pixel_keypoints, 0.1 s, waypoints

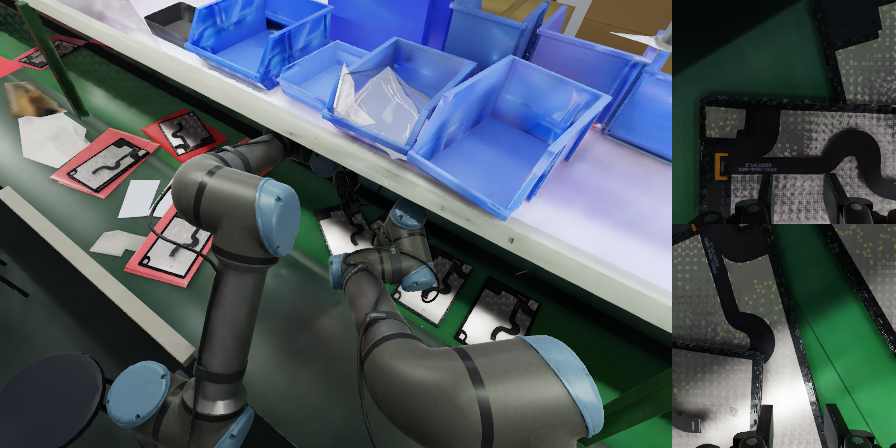R 124 106 1117, -9 43 90, 38 85 -37, 37. L 39 -41 1237, 7 74 66, 38 59 -71, 36. Camera 975, 0 -62 -78

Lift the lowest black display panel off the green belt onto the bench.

R544526507533540505539562508 L505431512512485508504468514
